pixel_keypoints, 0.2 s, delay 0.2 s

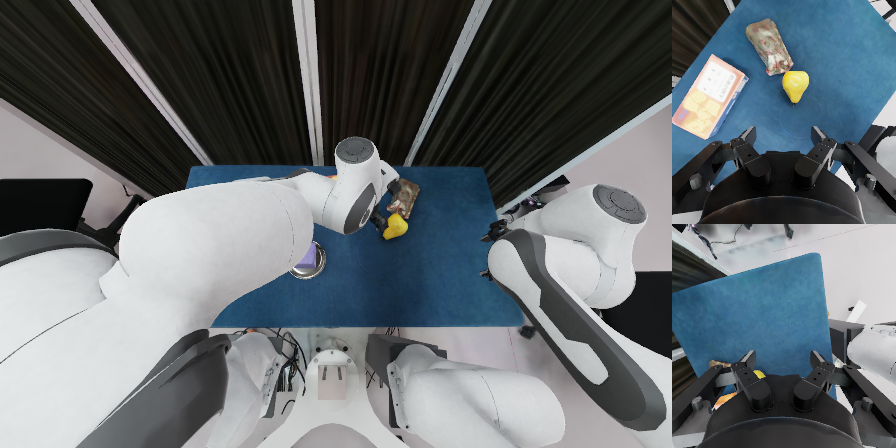R 388 85 661, -2 35 94, -22 91 -35, 85. L 99 -21 759, 20 35 92, 60 70 -39, 85. Camera 875, 1 -36 -93

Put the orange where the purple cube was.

R700530493666520496665581491 L552459527561506524535470521
